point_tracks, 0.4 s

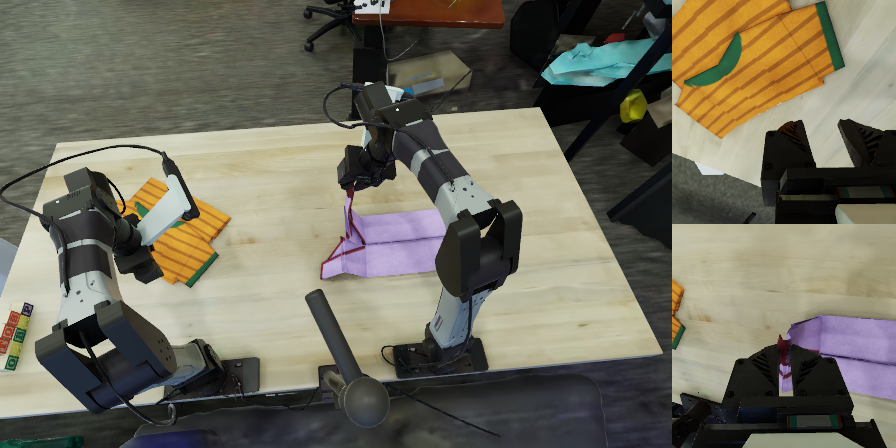R 35 -84 836, -31 30 90, 95 5 31, 12. L -399 74 786, -7 36 93, 49 82 -28, 41. Camera 851, -1 -48 -87
0: (372.1, 164.1, 0.728)
1: (344.6, 186.8, 0.831)
2: (357.5, 187.9, 0.841)
10: (125.0, 240.8, 0.674)
11: (156.1, 270.7, 0.777)
12: (146.2, 246.5, 0.795)

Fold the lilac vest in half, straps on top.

0: (421.5, 147.1, 0.669)
1: (379.5, 168.9, 0.767)
2: (387.3, 170.5, 0.776)
10: (124.9, 240.8, 0.674)
11: (155.9, 270.4, 0.777)
12: (146.2, 246.6, 0.794)
